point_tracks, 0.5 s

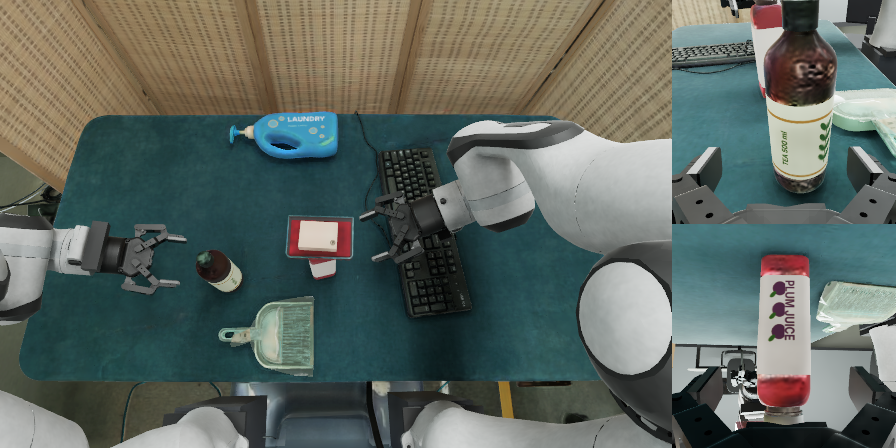R 70 30 762, -88 36 30, 25 90 -36, 85. L -334 80 773, 93 14 33, -2 94 -33, 85. Camera 861, 0 -37 -93
0: (423.2, 217.1, 0.726)
1: (362.3, 216.0, 0.781)
2: (376.2, 261.3, 0.744)
10: (116.7, 255.5, 0.734)
11: (176.1, 286.0, 0.756)
12: (184.1, 238.1, 0.791)

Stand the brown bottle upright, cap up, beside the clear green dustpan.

0: (423.3, 217.2, 0.726)
1: (362.4, 216.0, 0.781)
2: (376.3, 261.4, 0.743)
10: (101.8, 256.5, 0.720)
11: (160.9, 289.7, 0.736)
12: (172.2, 241.1, 0.775)
